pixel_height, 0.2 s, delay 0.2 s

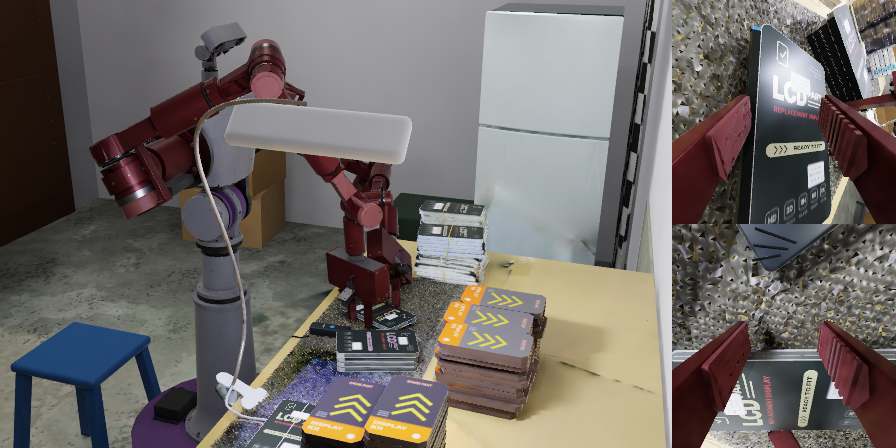R 58 834 1630, 8 99 7, -68 0 73, 44. L 135 815 1697, -2 59 -80, -52 -69 -50, 44. Camera 865, 0 34 94, 100 0 0

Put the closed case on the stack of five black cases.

R361309054502499498499 L391290073498501502499
